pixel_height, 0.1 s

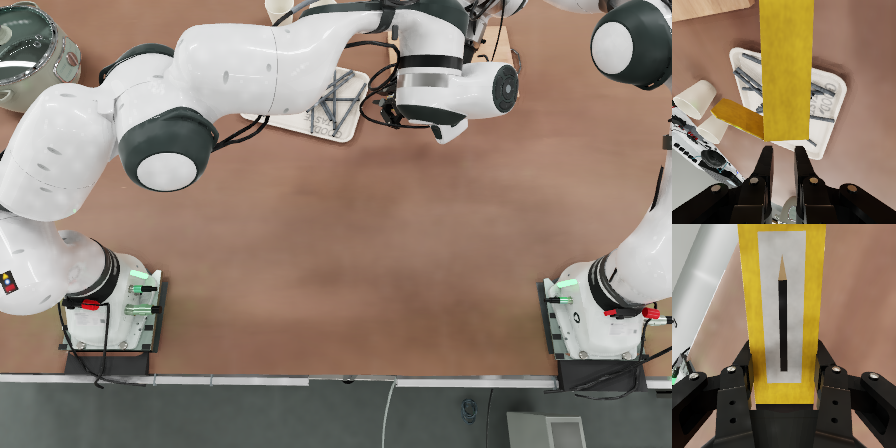R 219 915 602, -30 49 -82, -43 70 57, 45. L 88 829 599, -46 74 49, -26 41 -87, 18. Camera 1028, -1 94 35, 100 1 0

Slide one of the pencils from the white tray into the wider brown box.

R434119112500500500460 L379098200501500501501
